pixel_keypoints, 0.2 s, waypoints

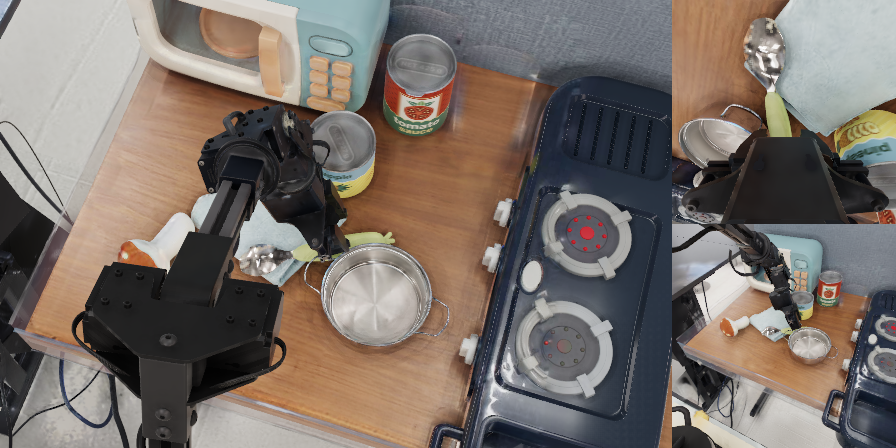R -4 4 903, 31 49 82, -9 -84 54, 27. Camera 864, 0 -41 -91

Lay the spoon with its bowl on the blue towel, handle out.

R446385481494531482489459485
